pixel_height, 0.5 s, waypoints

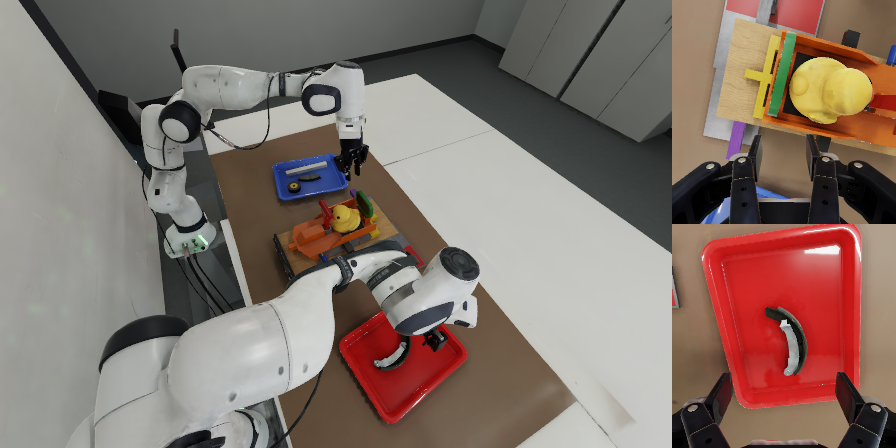R 209 748 230, 0 100 0, 44 0 -90, 88. L 58 658 724, 7 98 -18, -76 -6 -64, 42. Camera 951, 0 79 61, 100 0 0

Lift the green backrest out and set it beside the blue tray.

R415327203499501501500 L365187284499525491501
